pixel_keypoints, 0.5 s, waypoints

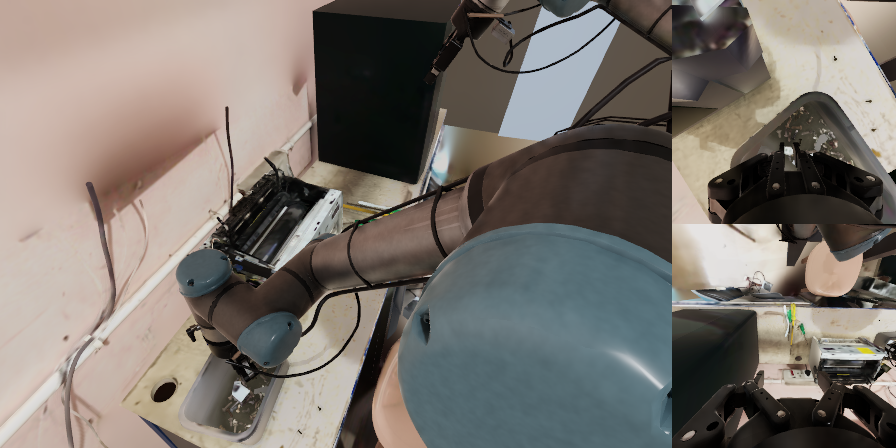R 222 -349 818, -43 55 71, -35 63 -70, 87. L -188 295 699, 0 75 67, 63 52 -58, 17. Camera 711, 0 -75 -67

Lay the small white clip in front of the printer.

L393659468408714478404702465
